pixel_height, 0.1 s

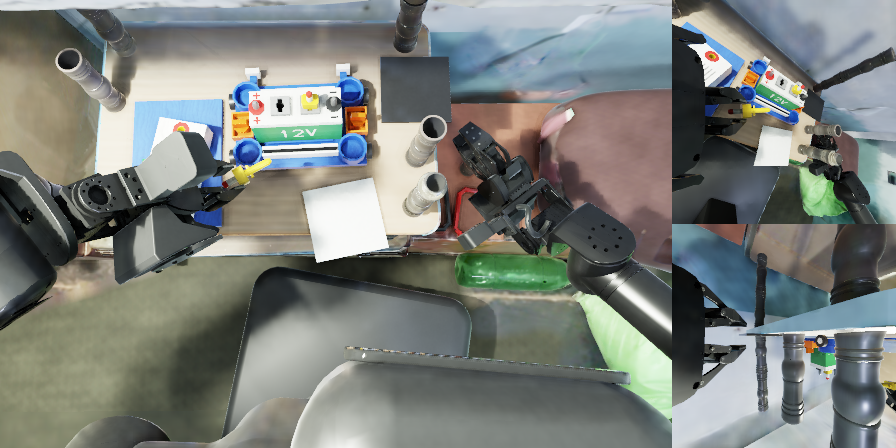R 229 724 271, -61 0 79, 0 -100 0, 28. L -153 587 153, 49 79 38, 44 15 -89, 25. Camera 730, 0 99 16, 100 0 0

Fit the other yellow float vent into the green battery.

R465136006500500500500 L225165168508515510489
